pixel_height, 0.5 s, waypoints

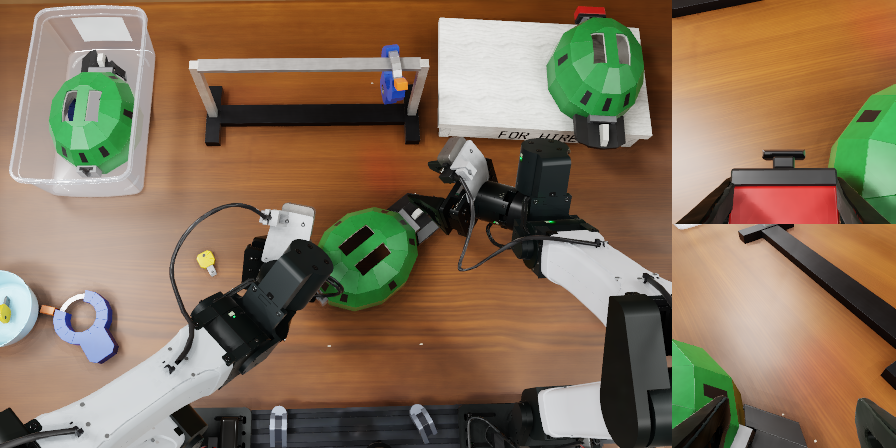R 139 795 324, -75 48 46, 54 4 84, 62. L -61 793 229, 9 69 72, 98 4 -17, 45. Camera 894, 0 95 31, 100 0 0

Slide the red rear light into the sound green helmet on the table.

R425184099500499500501 L303297085501576510455
